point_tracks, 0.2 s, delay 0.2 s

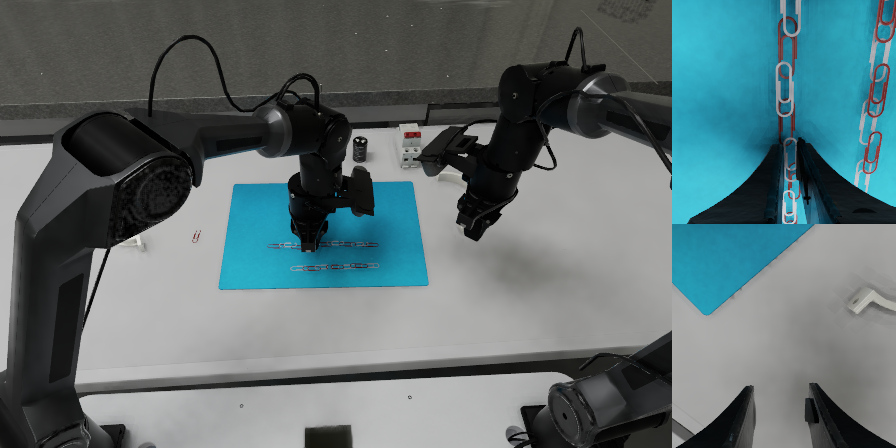R 202 1 648, 1 67 74, 63 -58 52, 26. L -39 25 733, -1 66 76, 2 76 -66, 9. Camera 596, 0 -64 -76
0: (499.8, 159.8, 0.558)
1: (470.2, 234.6, 0.636)
2: (485.3, 215.7, 0.660)
10: (308.8, 186.0, 0.643)
11: (311.6, 246.6, 0.724)
12: (311.9, 232.8, 0.743)

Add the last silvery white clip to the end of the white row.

0: (499.7, 159.9, 0.559)
1: (470.0, 234.9, 0.636)
2: (485.3, 215.7, 0.660)
10: (308.5, 187.2, 0.644)
11: (311.2, 251.2, 0.720)
12: (311.8, 230.1, 0.749)
